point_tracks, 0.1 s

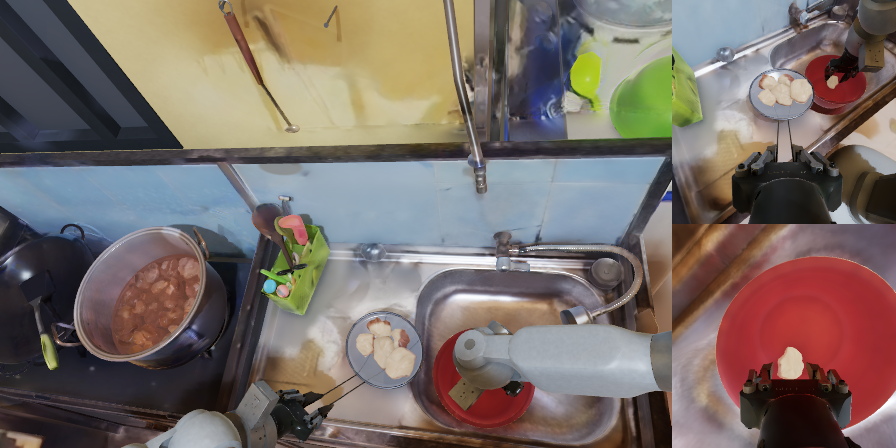R 353 324 1057, 38 36 86, -64 -57 52, 53. L -20 331 928, 55 6 83, 70 51 -50, 26. Camera 1158, -24 -49 -84
0: (496.8, 370.8, 0.954)
1: (516.5, 389.4, 1.038)
2: (488.7, 364.3, 1.076)
10: (284.5, 418.4, 0.828)
11: (334.0, 410.2, 0.916)
12: (316.9, 393.2, 0.939)

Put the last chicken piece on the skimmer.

0: (496.3, 370.7, 0.957)
1: (513.4, 386.9, 1.045)
2: (490.7, 366.4, 1.075)
10: (284.5, 418.4, 0.827)
11: (329.1, 405.3, 0.923)
12: (321.7, 397.9, 0.933)
